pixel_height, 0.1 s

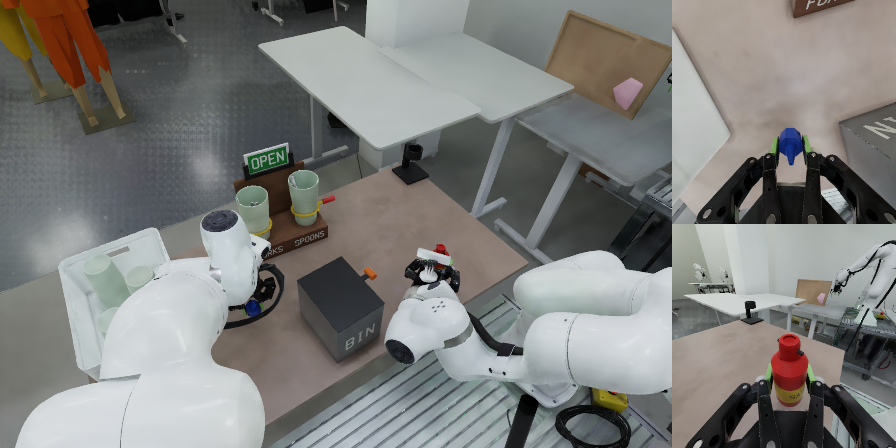R 287 870 705, 44 22 87, 90 -9 -43, 47. L -204 900 577, 3 100 8, 95 -6 32, 36. Camera 982, 1 72 70, 100 -1 0

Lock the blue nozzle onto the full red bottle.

R435250158502493484460 L259299108513498493464
